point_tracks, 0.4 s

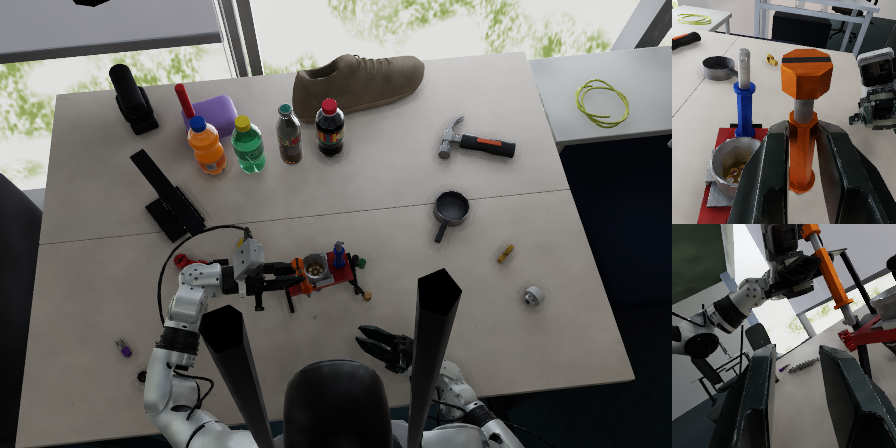R 48 196 948, -87 -47 -17, 14 -55 82, 24. L -66 88 938, 98 -6 20, 17 81 -56, 14. Camera 1047, -1 -44 -90
0: (420.6, 364.4, 0.969)
1: (362.3, 344.6, 0.930)
2: (364.6, 326.6, 0.966)
10: (228.2, 280.1, 0.914)
11: (299.5, 283.0, 0.928)
12: (297.0, 266.2, 0.947)

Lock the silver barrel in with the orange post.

0: (420.7, 364.4, 0.969)
1: (362.3, 344.7, 0.930)
2: (364.6, 326.5, 0.967)
10: (223.3, 270.4, 0.916)
11: (292.2, 263.7, 0.953)
12: (289.3, 253.8, 0.962)
